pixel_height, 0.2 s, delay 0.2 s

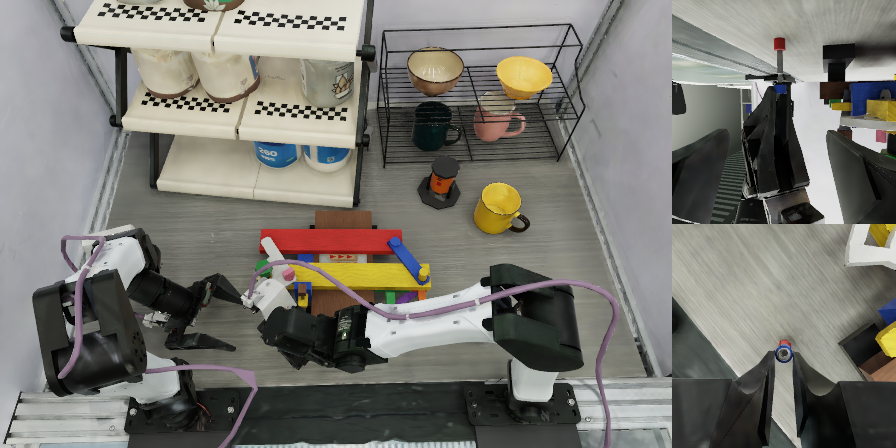R -105 880 299, -57 70 43, 60 1 80, 13. L -197 854 321, 68 71 -16, 24 -1 97, 80. Camera 953, -1 85 53, 100 1 0

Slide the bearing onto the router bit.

R286342068500500499487 L233324098500500500501
